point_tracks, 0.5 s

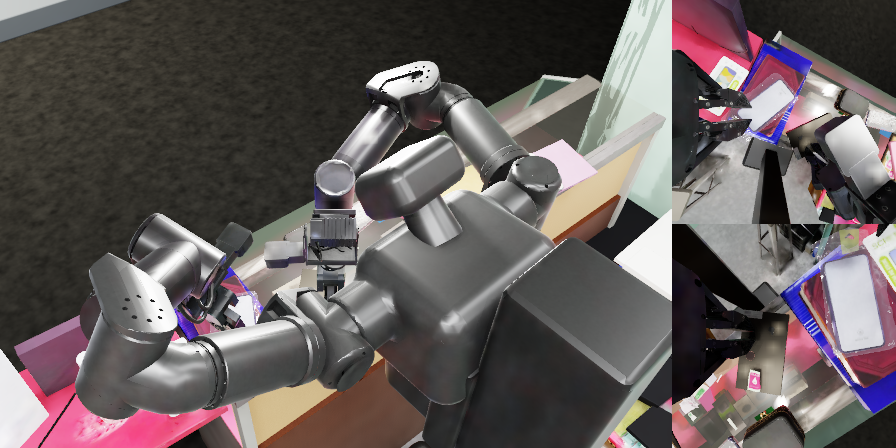R -12 182 1345, 0 67 74, 0 -74 67, 14. L -202 201 1213, 12 50 86, 86 37 -34, 21. Camera 1153, 0 -67 -74
0: (330.3, 275.2, 1.256)
1: (330.5, 316.3, 1.334)
2: (330.7, 303.1, 1.357)
10: (212.6, 303.9, 1.110)
11: (239.1, 333.3, 1.206)
12: (221.8, 324.1, 1.220)

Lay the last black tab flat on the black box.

0: (330.1, 275.9, 1.259)
1: (330.2, 319.2, 1.333)
2: (330.3, 301.7, 1.363)
10: (212.7, 303.8, 1.110)
11: (239.2, 333.3, 1.206)
12: (221.8, 324.0, 1.220)
